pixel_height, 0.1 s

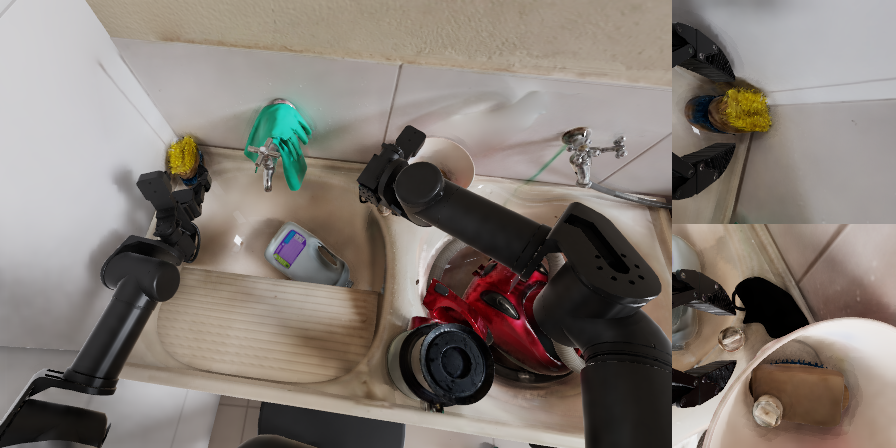R 125 711 382, 18 95 24, 80 0 -60, 57. L -395 684 458, -24 31 92, 97 0 26, 78. Camera 757, 0 91 41, 100 0 0

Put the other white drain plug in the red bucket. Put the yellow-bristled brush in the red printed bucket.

R385206023500499499501 L186164063500500500501
